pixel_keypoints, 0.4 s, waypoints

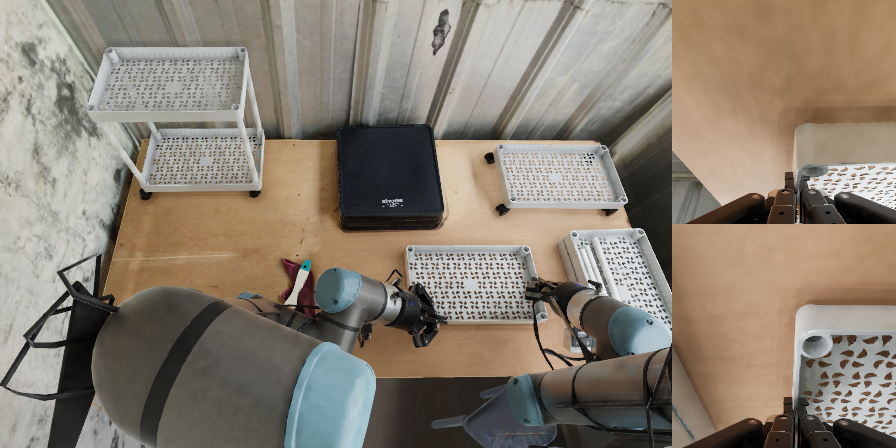R 450 132 913, -2 -13 99, -100 0 -2, 4. L 219 205 866, 73 31 61, -1 -89 46, 4. Camera 891, 2 -47 -88

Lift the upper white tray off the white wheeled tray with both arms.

R730614507703589506695589506 L567631508601640505601652509
